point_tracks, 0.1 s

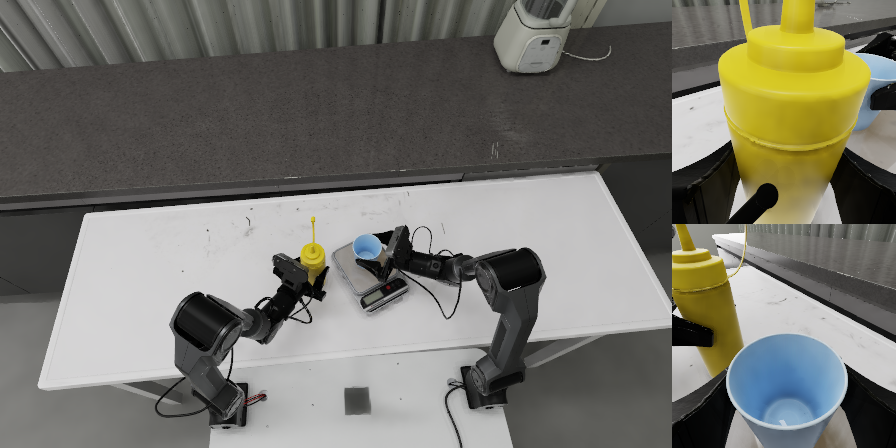R 79 66 1025, -88 -21 43, 41 -79 46, 72. L -56 106 1013, 49 -53 69, 85 45 -26, 62. Camera 1018, -1 -51 -86
0: (410.2, 260.7, 0.974)
1: (359.3, 264.1, 1.004)
2: (372.5, 235.3, 1.046)
10: (287.6, 295.5, 0.930)
11: (327.8, 272.6, 1.003)
12: (301.2, 257.6, 1.024)

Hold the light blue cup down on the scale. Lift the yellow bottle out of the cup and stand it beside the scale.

0: (410.2, 260.7, 0.974)
1: (359.9, 262.8, 1.006)
2: (371.9, 236.5, 1.045)
10: (287.7, 295.5, 0.930)
11: (326.9, 272.1, 1.003)
12: (302.3, 258.2, 1.023)
